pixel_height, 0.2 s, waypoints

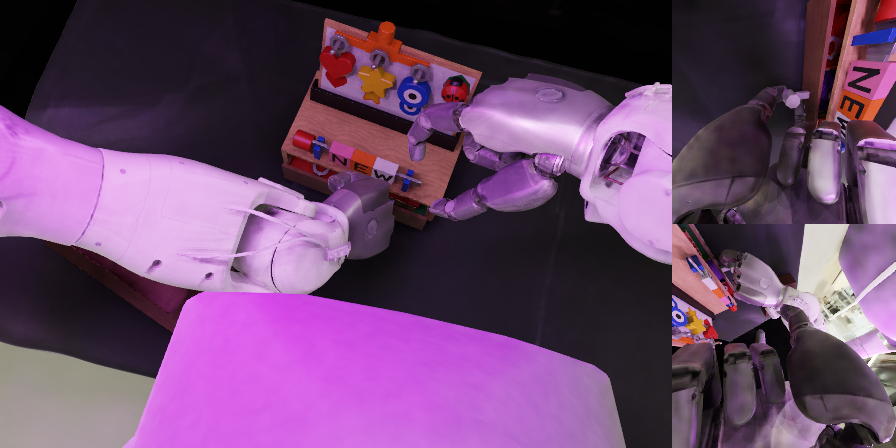R 94 525 197, -48 87 -14, 30 1 -96, 44, tips -52 -69 200, -49 -122 199, -26 -77 97, -6 -78 92, 12 -86 82. L 11 756 230, -19 87 46, 92 0 39, 18, tips -45 83 193, -43 111 193, -27 81 95, -5 83 90, 13 89 80. Camera 794, 0 96 28, 100 0 0

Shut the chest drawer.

R435180269500500500502t500500500i500501500 L345215038500500500482i500500500m500500500
